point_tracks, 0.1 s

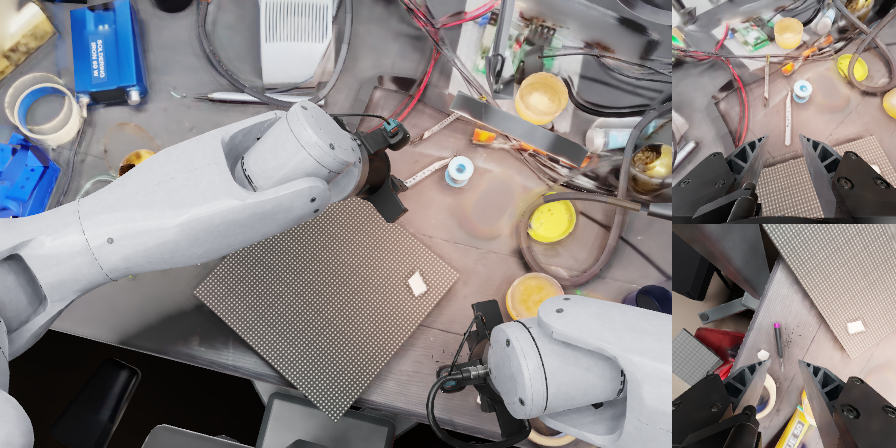R 167 171 776, -6 22 97, -18 -96 21, 32. L 67 -64 852, 43 -4 90, 56 80 -23, 37. Camera 875, 0 -28 -96
0: (510.3, 368.2, 0.660)
1: (482.7, 391.6, 0.771)
2: (472.7, 347.0, 0.782)
10: (349.9, 171.7, 0.744)
11: (400.6, 191.8, 0.846)
12: (375.3, 157.5, 0.859)

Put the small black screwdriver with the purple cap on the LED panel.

0: (487.7, 367.7, 0.693)
1: (473.1, 395.2, 0.801)
2: (457.9, 353.8, 0.815)
10: (370.1, 172.2, 0.775)
11: (415.1, 193.1, 0.878)
12: (391.2, 160.1, 0.891)
